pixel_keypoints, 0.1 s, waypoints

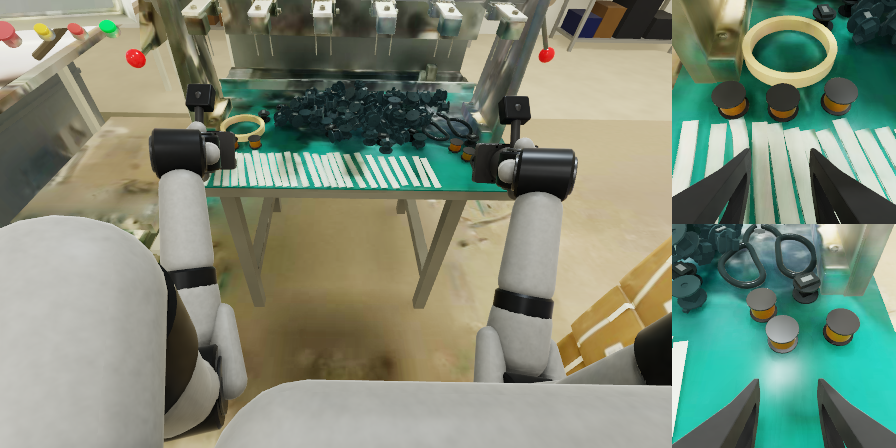R 290 -125 652, 0 -26 97, 100 2 1, 36. L -231 -150 670, 0 -24 97, 100 1 1, 37. Base. Camera 420, 1 -69 -72

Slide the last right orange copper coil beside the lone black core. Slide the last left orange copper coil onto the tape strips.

R678414499631405500663406500 L362391499399388499374389500 B500500500
